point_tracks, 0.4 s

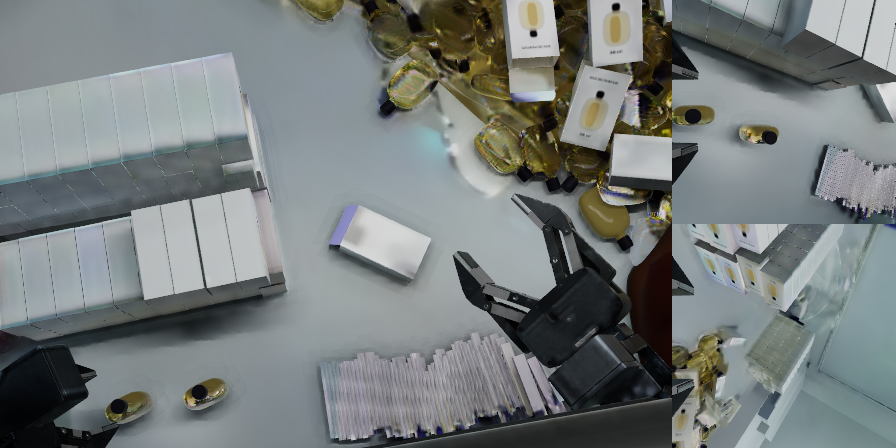R 136 7 689, -60 -71 38, 66 -70 -28, 63. L -234 173 757, 43 1 90, 45 86 -23, 48. Camera 902, 0 -25 -97
0: (594.0, 338.4, 0.643)
1: (460.0, 265.7, 0.701)
2: (528.8, 198.0, 0.678)
10: (-15.6, 435.4, 0.649)
11: (103.0, 440.1, 0.749)
12: (75.7, 374.5, 0.765)

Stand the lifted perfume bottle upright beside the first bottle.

0: (606.6, 330.9, 0.625)
1: (467.9, 256.9, 0.682)
2: (538.9, 186.8, 0.659)
10: (-42.4, 438.2, 0.619)
11: (83.9, 442.5, 0.721)
12: (55.8, 374.2, 0.736)
